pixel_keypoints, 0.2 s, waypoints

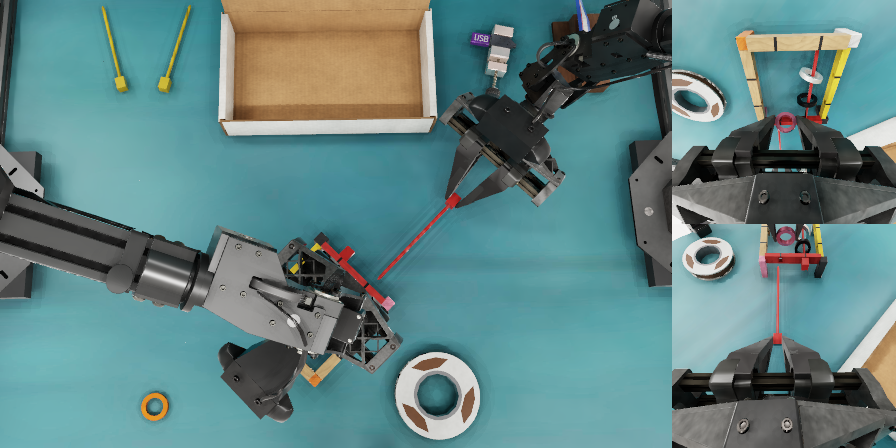R 151 -36 748, -52 67 52, -71 -68 16, 11. L 9 83 698, 13 3 99, -71 -69 12, 31. Camera 766, 0 -21 -98

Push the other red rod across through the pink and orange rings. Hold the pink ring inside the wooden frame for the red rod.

R687341498626461499614444497 L498624484509599484522618488
